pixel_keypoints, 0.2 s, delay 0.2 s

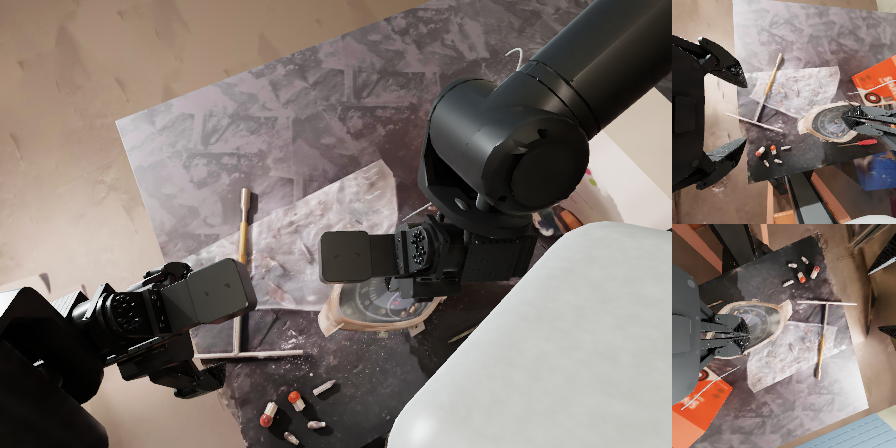R 72 63 655, -19 17 97, -5 -98 16, 0. L -155 129 610, 21 17 96, 34 91 -23, 92. Camera 772, 0 -32 -95

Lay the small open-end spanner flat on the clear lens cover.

R601534467567577468567530476 L327660500391715501368594499
